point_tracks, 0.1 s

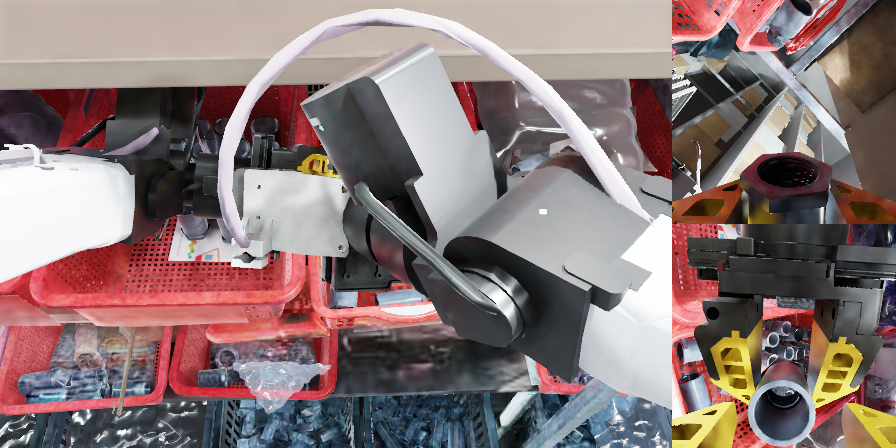R 7 -18 459, -28 -16 95, 4 -99 -15, 52. L 8 -22 508, 98 9 15, 12 -98 -14, 33. Camera 616, 0 -58 -82
0: (401.9, 226.0, 0.346)
1: (342.5, 245.5, 0.465)
2: (346.4, 158.4, 0.454)
10: (211.0, 186.2, 0.490)
11: (348.3, 171.2, 0.504)
12: (341.5, 228.2, 0.511)

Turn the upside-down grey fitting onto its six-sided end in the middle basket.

0: (400.1, 226.1, 0.355)
1: (343.6, 247.6, 0.474)
2: (347.2, 162.2, 0.464)
10: (211.0, 186.2, 0.490)
11: (347.6, 177.2, 0.505)
12: (342.3, 222.4, 0.510)
